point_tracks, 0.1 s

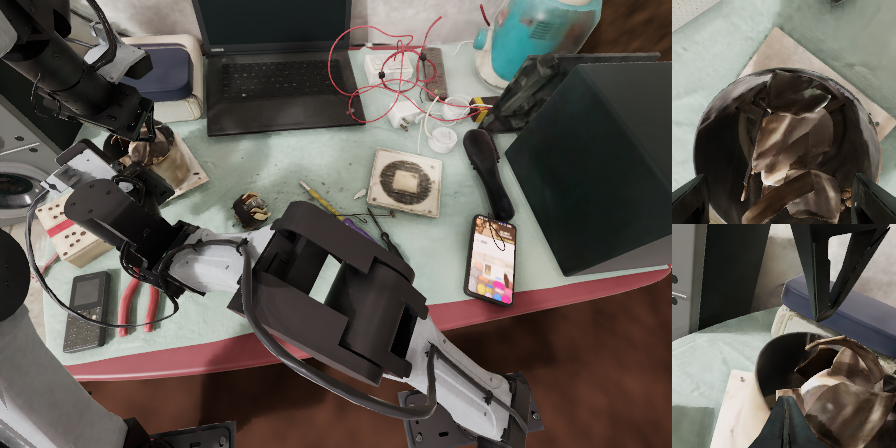R -348 -90 492, -56 -68 48, 78 -62 4, 0. L -337 -156 494, -10 17 98, 95 32 4, 69. Camera 533, 6 -46 -89
0: (138.6, 217.8, 0.435)
1: (115.1, 171.9, 0.492)
2: (125.2, 164.4, 0.493)
10: (72.6, 81.1, 0.376)
11: (154.7, 136.6, 0.496)
12: (100.8, 118.4, 0.492)

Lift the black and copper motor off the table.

0: (143.7, 218.0, 0.446)
1: (121.0, 173.9, 0.505)
2: (130.7, 166.4, 0.506)
10: (83.9, 94.0, 0.396)
11: (160.3, 146.4, 0.514)
12: (108.9, 129.5, 0.511)
